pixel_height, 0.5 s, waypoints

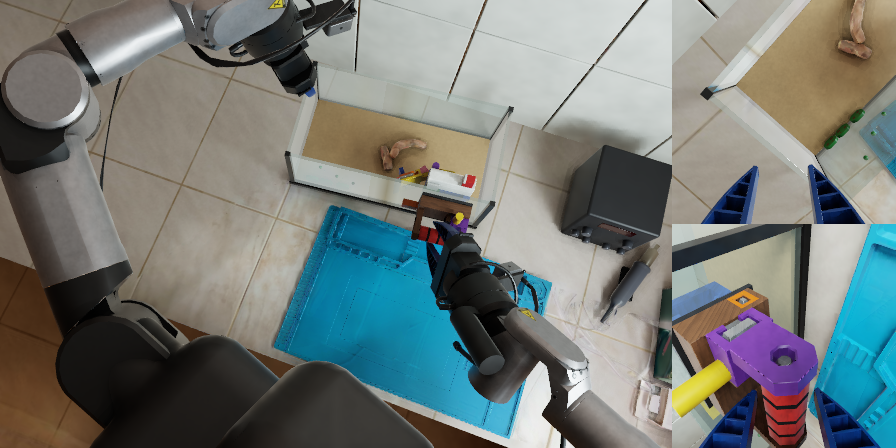R 168 959 247, -20 66 73, -19 70 -69, 39. L -54 844 477, 22 97 4, 50 -8 -86, 34. Camera 1055, 0 96 27, 100 0 0

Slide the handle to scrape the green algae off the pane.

R433249123500500500501 L303084210500500500501
